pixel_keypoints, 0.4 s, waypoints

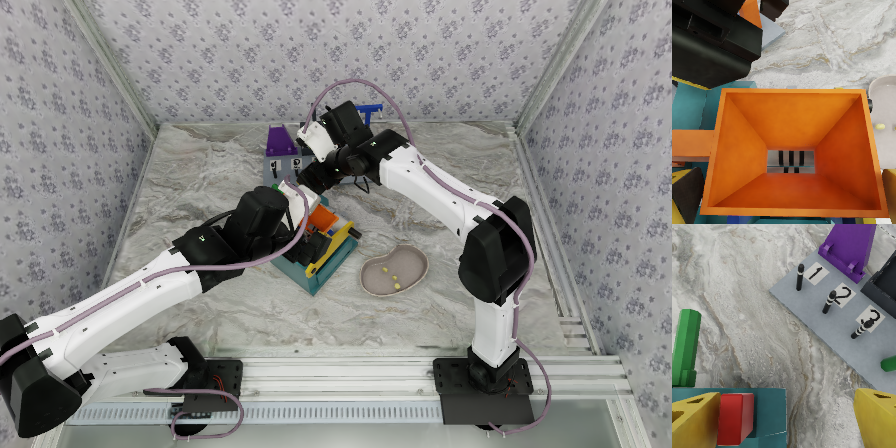R -45 -118 820, -51 2 86, 62 -68 39, 66. L -63 2 736, 47 -20 86, 79 54 -30, 90. Camera 855, -1 -50 -86

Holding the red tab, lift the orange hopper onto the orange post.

R509408501467441499493403503 L433523505492527502449480505
